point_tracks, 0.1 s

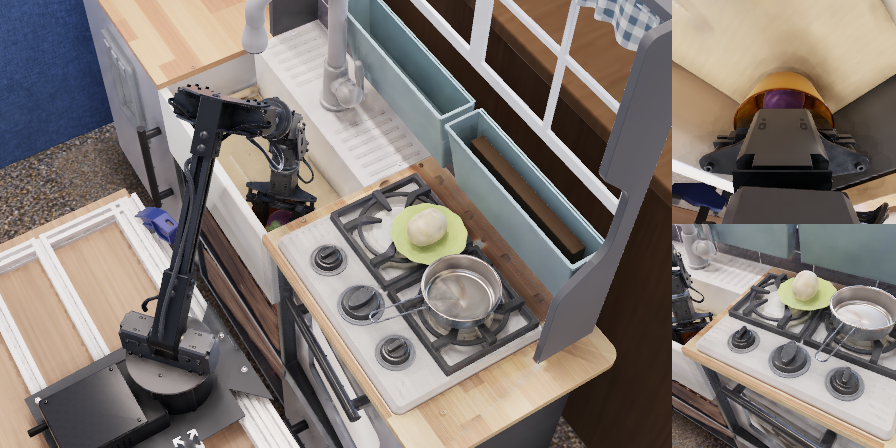R -80 -3 1463, -10 81 58, 96 23 -14, 40. Camera 1102, 0 -60 -80
0: (285.1, 149.0, 1.393)
1: (258.4, 216.7, 1.467)
2: (299.0, 226.4, 1.458)

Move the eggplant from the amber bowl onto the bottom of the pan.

0: (285.9, 148.1, 1.392)
1: (259.8, 215.8, 1.466)
2: (300.3, 225.1, 1.458)
